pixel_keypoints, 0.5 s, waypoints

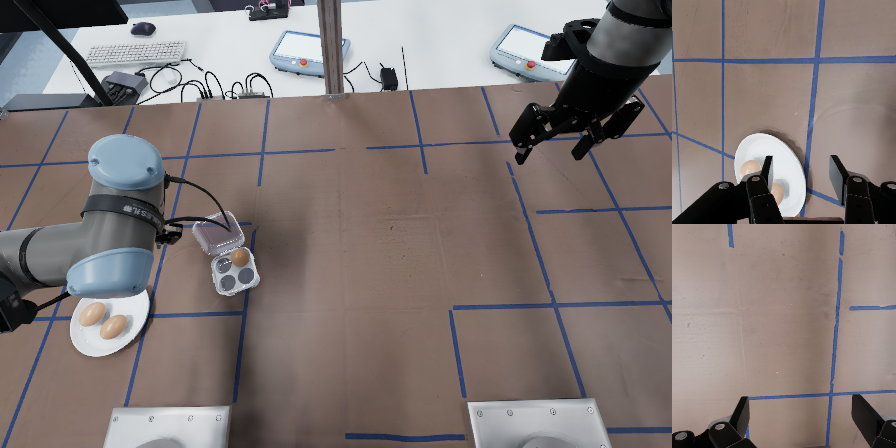R 353 -109 474, 11 54 84, 99 -5 -9, 87. L -406 39 596, -48 38 80, 88 11 47, 51. Camera 694, -5 -41 -91

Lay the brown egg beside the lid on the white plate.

R755305500673407500744400499 L372528451383499470346525470
